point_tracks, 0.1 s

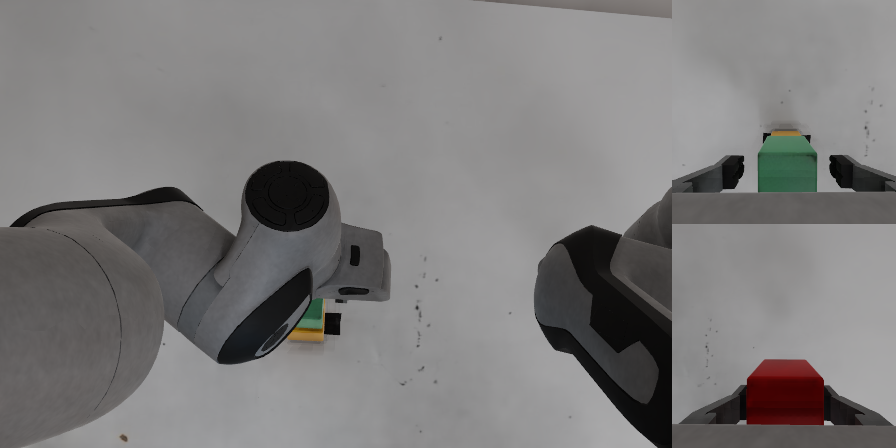R 307 76 757, 0 38 93, 100 4 -2, 48. L -39 81 835, 0 37 93, 100 5 -2, 77. Camera 898, 0 -38 -93
0: (669.5, 257.7, 0.646)
1: (589.2, 293.5, 0.758)
2: (652.1, 296.1, 0.757)
10: (298.2, 259.3, 0.724)
11: (344.0, 294.5, 0.834)
12: (263.0, 290.1, 0.836)

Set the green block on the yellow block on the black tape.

0: (608.5, 255.3, 0.647)
1: (557.1, 291.8, 0.758)
2: (579.3, 292.8, 0.758)
10: (274.0, 230.6, 0.691)
11: (325.4, 271.9, 0.801)
12: (239.9, 267.3, 0.803)
